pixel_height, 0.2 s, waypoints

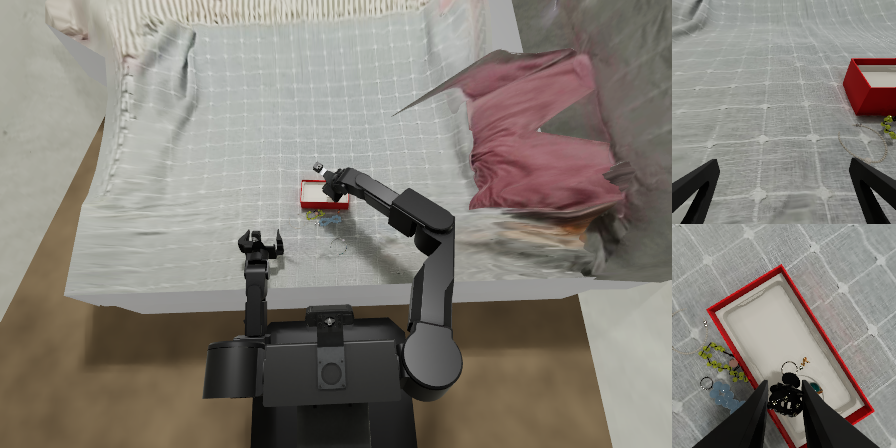R -13 1134 598, -37 89 27, 55 -2 84, 26. L -239 1160 442, -2 34 94, 100 0 2, 99. Camera 1235, 1 93 38, 100 -1 0

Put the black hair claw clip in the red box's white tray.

R323186100501509503496 L263233074500500500499
